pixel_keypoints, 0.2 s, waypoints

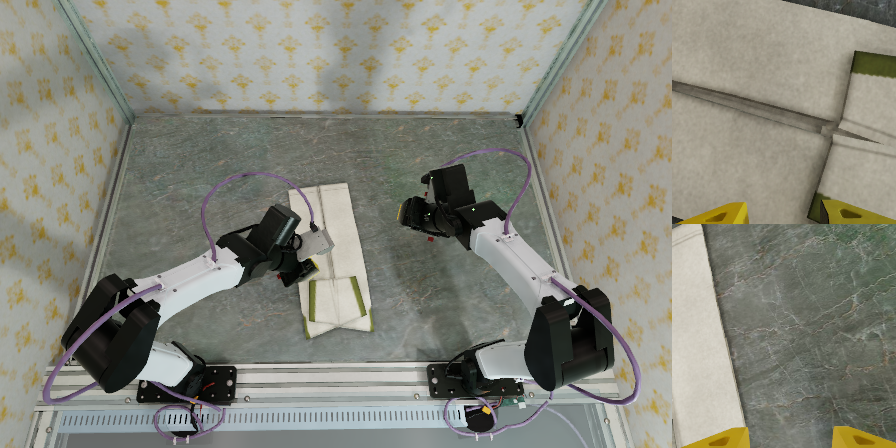R 171 -17 969, -32 -4 95, 92 24 32, 30. L -57 83 962, 51 15 85, 44 80 -40, 25. Camera 987, 3 -47 -88

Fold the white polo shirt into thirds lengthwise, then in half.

R605491500565484499586494501 L450569500488593494483569493
